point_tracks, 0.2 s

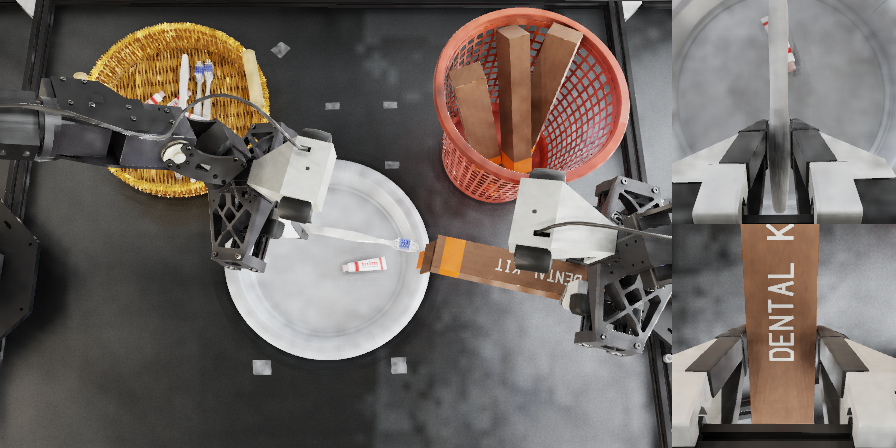R 236 58 643, -13 25 96, 24 -93 28, 35. L -38 3 717, 49 37 79, -23 93 -29, 10. Camera 803, 1 -28 -96
0: (640.3, 257.1, 0.528)
1: (567.1, 307.6, 0.636)
2: (574.7, 255.8, 0.651)
10: (236.8, 182.4, 0.621)
11: (298.8, 239.7, 0.712)
12: (305.3, 214.5, 0.721)

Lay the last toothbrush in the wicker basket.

0: (717.4, 235.4, 0.512)
1: (601.3, 266.7, 0.617)
2: (604.3, 247.6, 0.623)
10: (195.3, 162.2, 0.616)
11: (263.2, 213.4, 0.712)
12: (264.0, 196.9, 0.719)
